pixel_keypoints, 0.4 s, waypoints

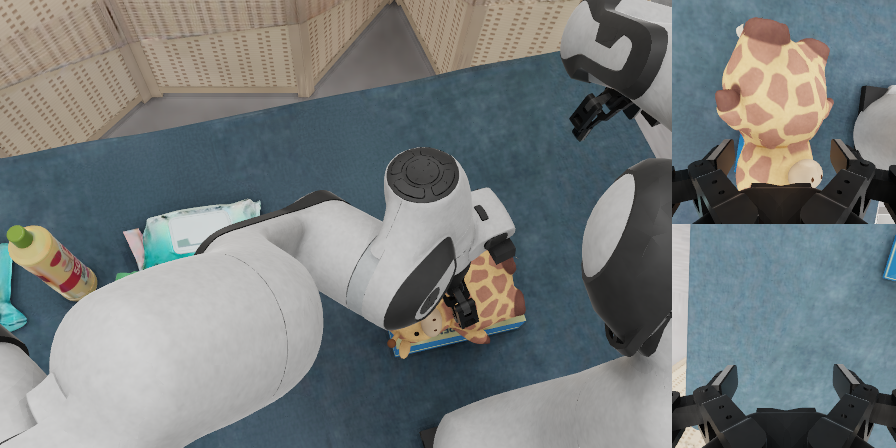R 407 -153 941, -1 39 92, -91 39 -17, 85. L 158 92 880, 23 43 87, 37 79 -48, 85. Camera 1012, 0 -39 -92

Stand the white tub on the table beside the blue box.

R802277500795331500738369500 L492557449516668451509557456
